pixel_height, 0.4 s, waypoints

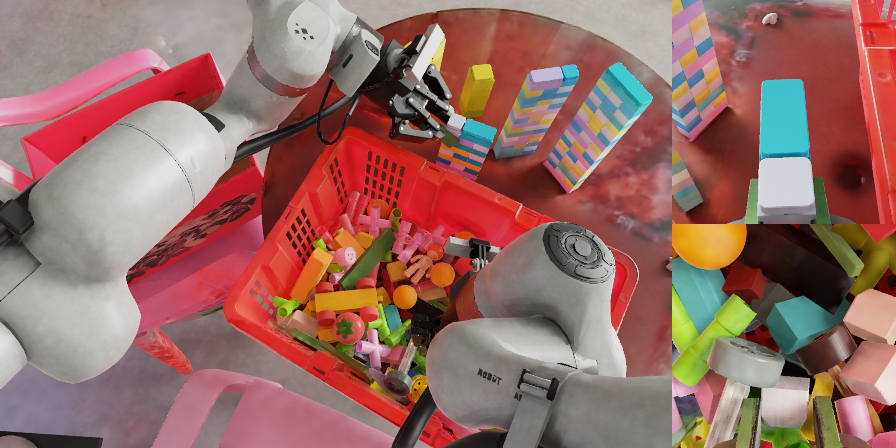R 112 792 121, -26 96 -11, 96 25 -12, 31. L 146 703 432, 78 50 -38, -43 -1 -90, 24. Camera 878, -4 93 37, 100 4 0

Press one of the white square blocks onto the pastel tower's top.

R435350079500500500499 L452134170500500500476
